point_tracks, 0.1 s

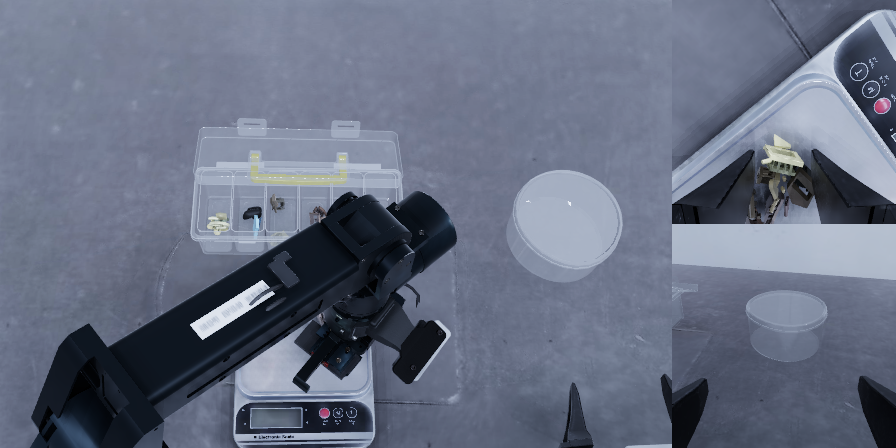R 276 165 807, -8 -77 64, 100 -7 4, 88. L 10 125 880, -6 47 88, -61 68 -40, 31. Camera 892, 4 -46 -89
0: (660.5, 516.2, 0.731)
1: (565.6, 398.0, 0.805)
2: (674.6, 389.7, 0.809)
10: (354.6, 298.1, 0.774)
11: (330.7, 360.2, 0.869)
12: (360.2, 324.5, 0.890)

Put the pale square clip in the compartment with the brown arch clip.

10: (354.3, 298.8, 0.773)
11: (333.1, 357.9, 0.871)
12: (357.6, 328.3, 0.888)
